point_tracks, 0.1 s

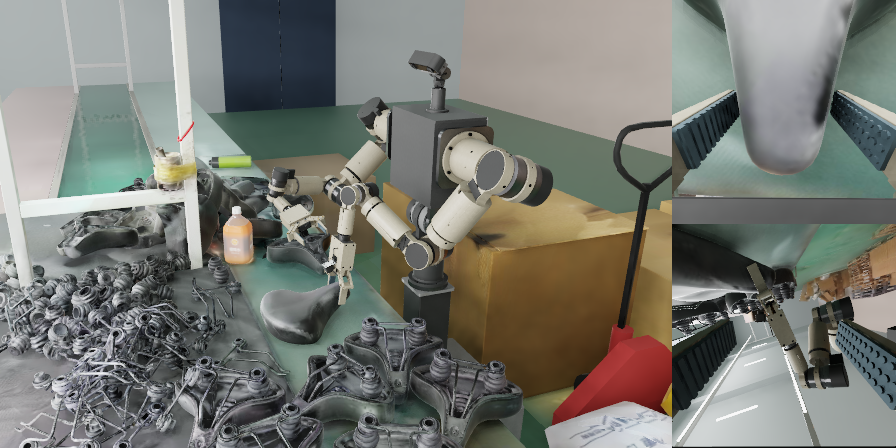R -66 43 1963, 49 44 -75, 85 -42 31, 76. L 0 217 1805, -13 95 28, -42 -31 85, 71. Camera 884, 0 -94 -34
0: (298.8, 221.1, 2.053)
1: (302.5, 243.9, 1.948)
2: (328.3, 231.2, 1.978)
10: (341.1, 259.4, 1.771)
11: (329.6, 291.3, 1.844)
12: (342.6, 304.0, 1.766)

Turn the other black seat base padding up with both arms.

0: (298.8, 221.1, 2.053)
1: (302.6, 243.9, 1.948)
2: (328.3, 231.2, 1.978)
10: (341.5, 259.1, 1.771)
11: (329.3, 290.7, 1.845)
12: (342.9, 304.0, 1.764)
